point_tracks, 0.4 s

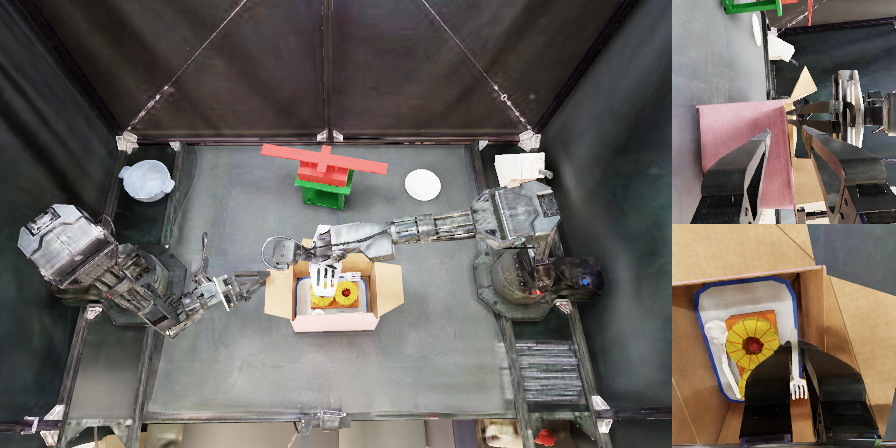R -37 110 957, -21 36 91, 4 -93 38, 4. L -158 120 947, 87 -40 30, 12 -42 -90, 28. Camera 1033, 1 -42 -91
0: (330.5, 257.1, 0.848)
1: (319.7, 277.4, 0.952)
2: (320.3, 267.2, 0.961)
10: (215.4, 301.2, 0.911)
11: (265.7, 273.7, 0.926)
12: (266.3, 280.1, 0.969)

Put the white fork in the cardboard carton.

0: (330.8, 258.7, 0.856)
1: (319.9, 277.9, 0.961)
2: (320.3, 269.5, 0.969)
10: (218.2, 298.8, 0.913)
11: (268.6, 271.8, 0.927)
12: (269.0, 278.1, 0.970)
